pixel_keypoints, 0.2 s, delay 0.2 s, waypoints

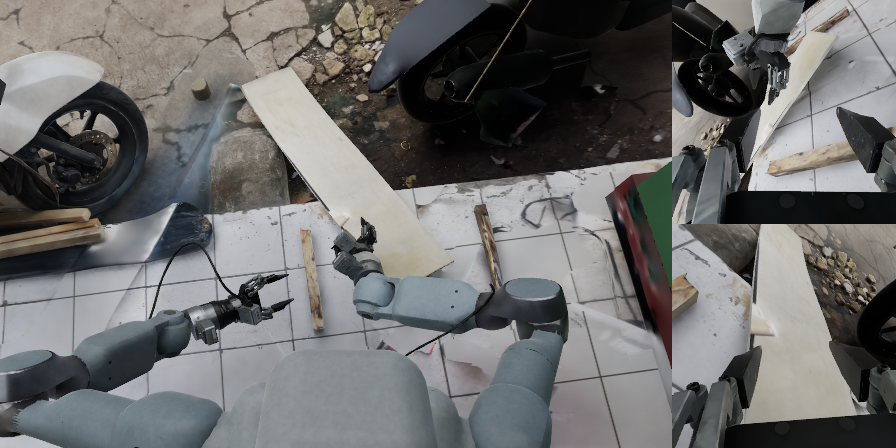R 51 9 1455, -11 -52 85, 63 -70 -35, 61. L -117 156 1322, 86 -30 42, 17 94 31, 65. Camera 1502, -1 -32 -95

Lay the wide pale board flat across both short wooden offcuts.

R515543509501518507517490508 L403614499453614494449573491
